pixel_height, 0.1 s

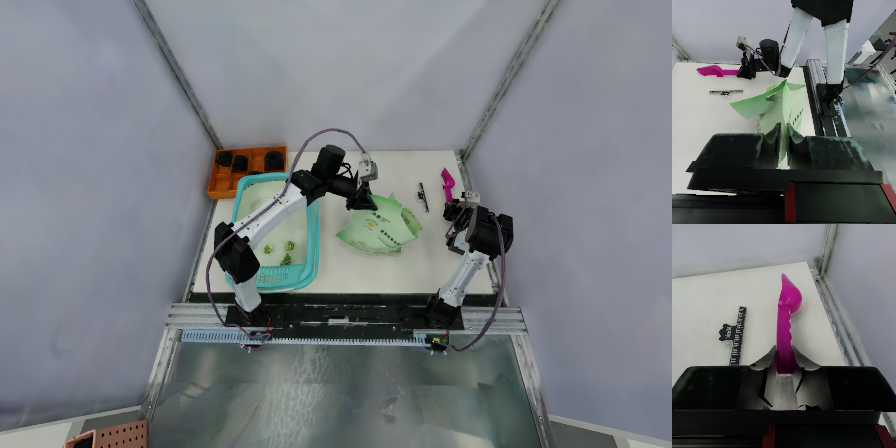R 449 933 609, 6 17 98, 99 8 -7, 20. L 97 673 441, 93 33 -13, -10 -11 -99, 10. Camera 970, -3 87 49, 100 3 0

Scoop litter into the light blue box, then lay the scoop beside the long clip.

R448209019496498504480 L376199327508502492491
